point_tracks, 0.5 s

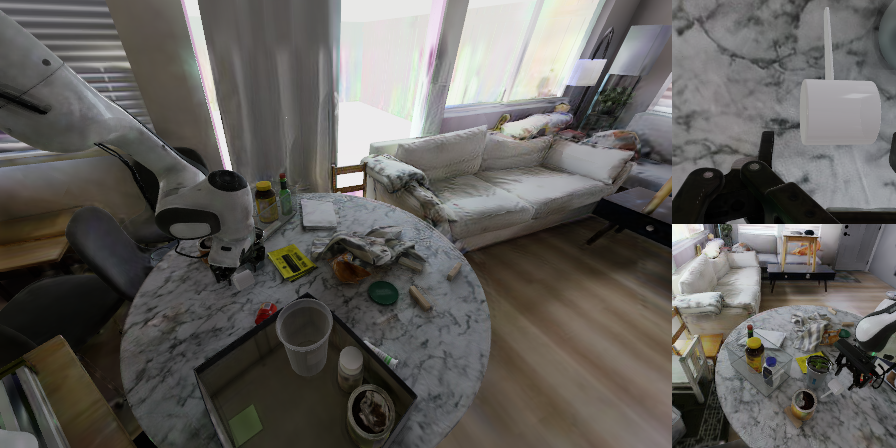R -270 148 740, -19 68 71, 73 -39 56, 72. Camera 606, 0 -82 -57
0: (237.9, 250.6, 0.655)
1: (225.6, 284.3, 0.714)
2: (256.0, 268.2, 0.766)

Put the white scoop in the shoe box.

0: (242.1, 256.8, 0.680)
1: (229.8, 289.0, 0.739)
2: (258.9, 273.1, 0.791)
